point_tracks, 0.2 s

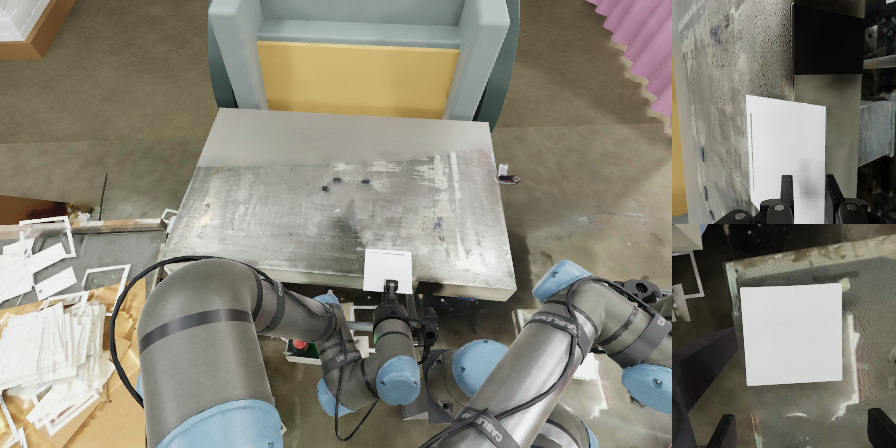R 526 263 759, 6 50 87, 99 10 -12, 88. L 128 157 925, 8 -37 92, -4 93 38, 23. Camera 972, -2 -50 -87
0: (633.5, 340.3, 0.655)
1: (567.8, 350.1, 0.766)
2: (624.7, 357.7, 0.753)
10: (390.4, 316.9, 0.815)
11: (387.2, 295.1, 0.934)
12: (388.7, 280.1, 0.917)

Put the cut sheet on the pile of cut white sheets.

0: (633.4, 340.3, 0.656)
1: (567.9, 350.1, 0.766)
2: (624.6, 357.7, 0.753)
10: (392.0, 312.0, 0.794)
11: (388.9, 286.4, 0.909)
12: (389.7, 279.1, 0.901)
